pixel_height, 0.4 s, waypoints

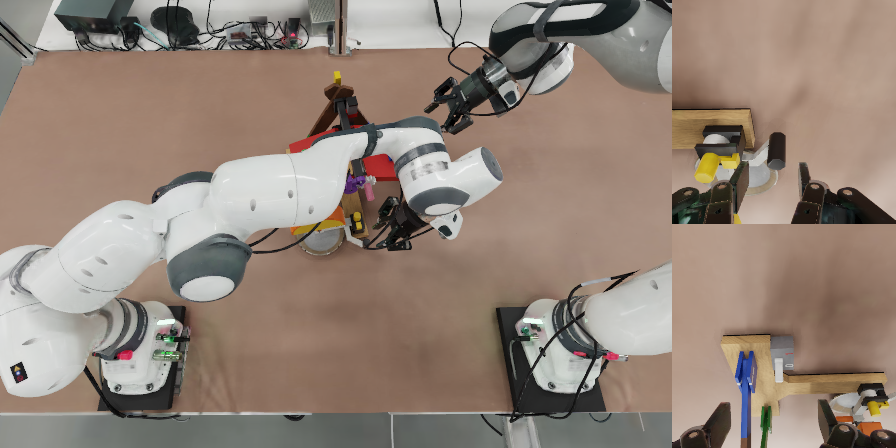R 252 758 582, -63 76 -13, 21 1 -98, 70. L 102 820 274, -48 87 -8, 20 2 -98, 42. Camera 934, -1 94 35, 100 1 0

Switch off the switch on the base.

R429122174500501499500 L379236115500500500501
